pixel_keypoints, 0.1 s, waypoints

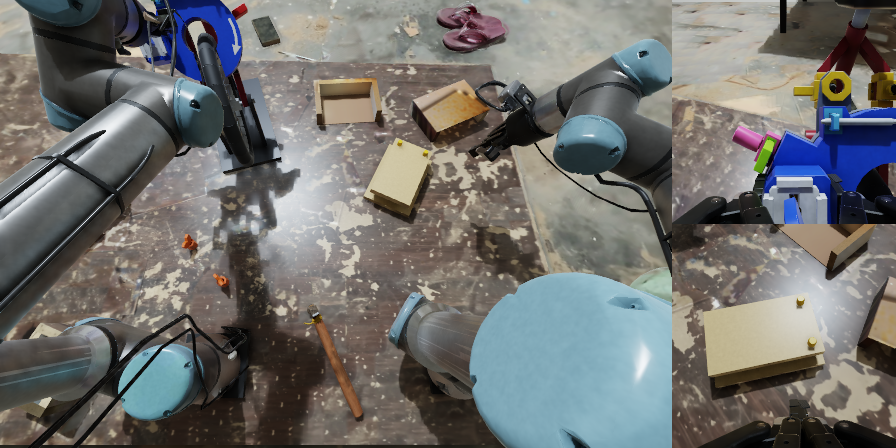R 342 -177 677, -29 14 95, 62 -73 30, 0. L -370 -379 553, -24 -42 88, 95 -28 13, 51. Camera 780, 2 -36 -93

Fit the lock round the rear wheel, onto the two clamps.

R683360501636398499641387502 L293194518327215512310220521
